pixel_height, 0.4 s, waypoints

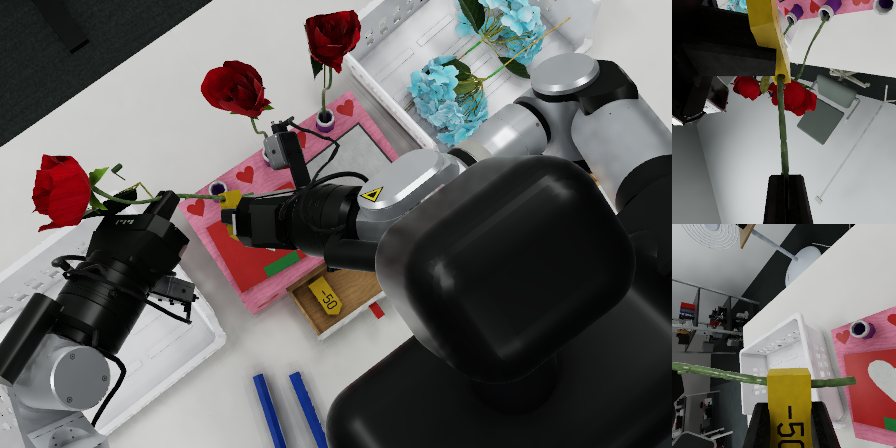R -126 1054 214, -80 57 19, 60 74 30, 28. L -209 973 216, 38 34 86, -79 60 11, 4. Camera 1354, 0 98 19, 100 0 0

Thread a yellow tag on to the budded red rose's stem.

R239217300500500500515 L164202380500500500496
